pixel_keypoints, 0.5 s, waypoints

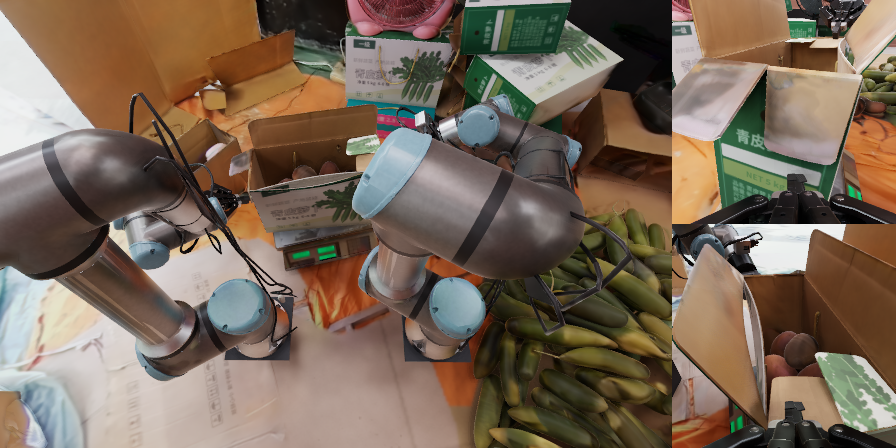R 120 -164 942, -80 26 55, 4 -88 47, 0. L -258 -68 1007, 82 -14 56, 43 79 -44, 0. Camera 1128, -2 -47 -88

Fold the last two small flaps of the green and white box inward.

R587382500545414498545401502 L371470492415465495414461491
